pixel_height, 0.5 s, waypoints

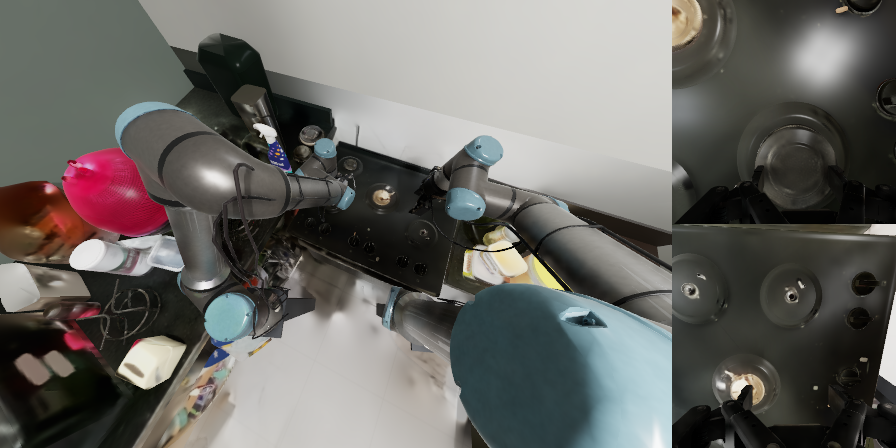R 273 659 340, -19 98 7, -38 -1 -93, 83. L -58 816 483, 0 100 0, -67 0 -75, 72. Camera 855, -4 93 37, 100 4 0

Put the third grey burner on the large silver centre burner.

R414203196500500500501 L331195028500500500501
